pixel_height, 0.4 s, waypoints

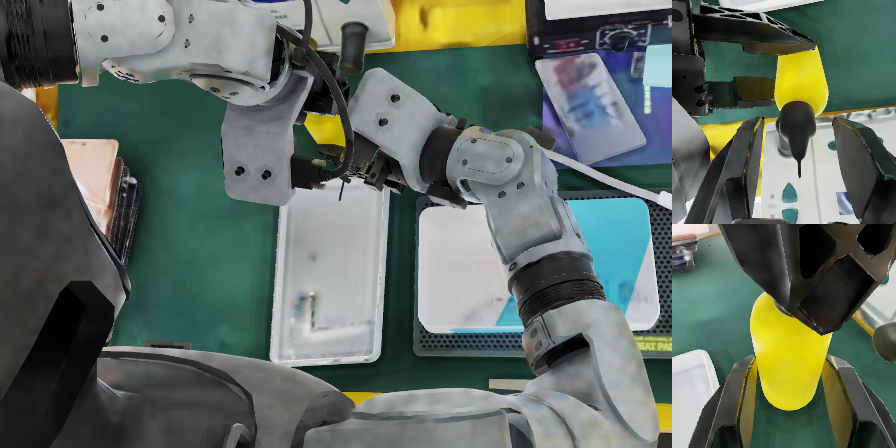R -159 667 304, -85 31 44, 46 1 89, 34. L -163 604 306, 5 97 25, -97 -1 23, 39. Camera 698, -22 93 30, 97 23 0

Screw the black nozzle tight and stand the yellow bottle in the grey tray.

R337131029500499499466 L316094094475398494501
